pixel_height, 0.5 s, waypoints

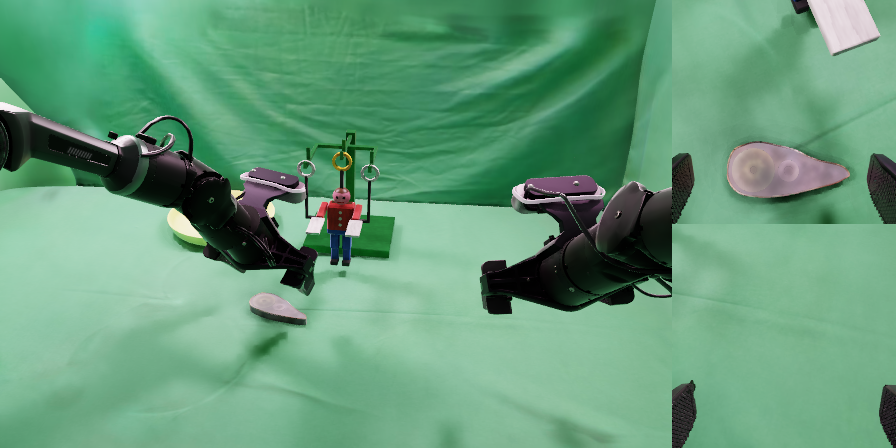R 219 382 559, -8 72 69, 99 0 12, 99. L -83 446 697, 27 85 45, 85 0 -52, 99. Camera 511, 0 47 88, 100 0 0

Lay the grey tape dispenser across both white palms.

R536292128500500500501 L277283050500501500501
